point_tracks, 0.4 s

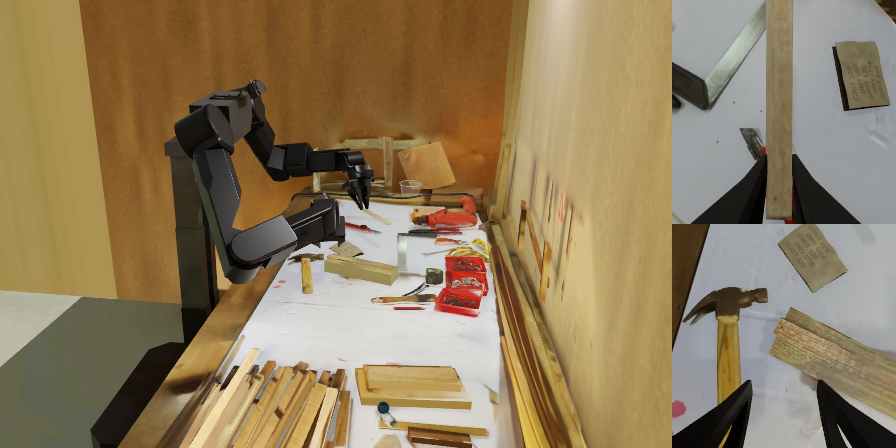R -20 58 1890, 6 58 81, 100 -6 -3, 50. L 96 -61 2220, 23 96 -18, -90 14 -42, 18. Camera 807, 0 -94 -34
0: (326.2, 219.8, 1.792)
1: (317.1, 244.4, 1.891)
2: (341.1, 243.1, 1.889)
10: (355.6, 173.2, 2.242)
11: (358.9, 206.9, 2.212)
12: (368.8, 205.5, 2.228)

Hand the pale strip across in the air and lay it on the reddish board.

0: (341.7, 222.5, 1.767)
1: (331.9, 245.3, 1.870)
2: (356.5, 245.1, 1.865)
10: (365.1, 176.1, 2.190)
11: (365.6, 210.6, 2.162)
12: (371.5, 210.3, 2.166)
